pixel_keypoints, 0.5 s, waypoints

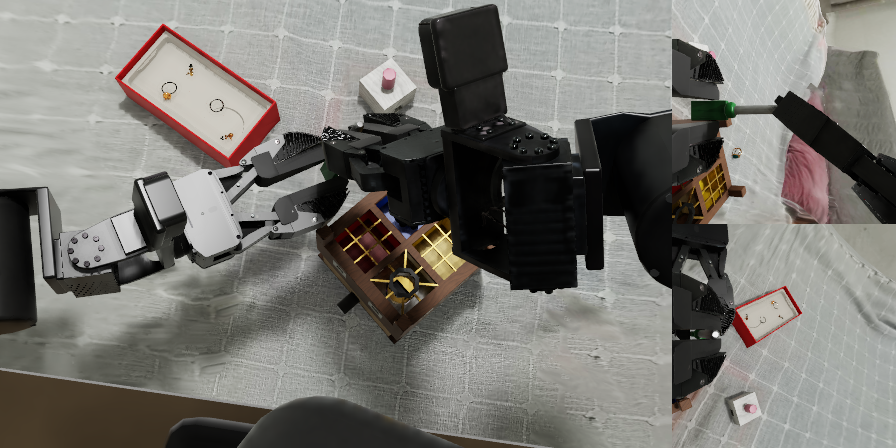R 15 -82 672, -47 -32 82, 87 -33 37, 9. L -8 -55 742, 88 -38 30, 44 89 -16, 22. Camera 867, 0 -26 -97

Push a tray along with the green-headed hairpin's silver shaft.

R589416500487381491543354508 L385485500496433503489407498
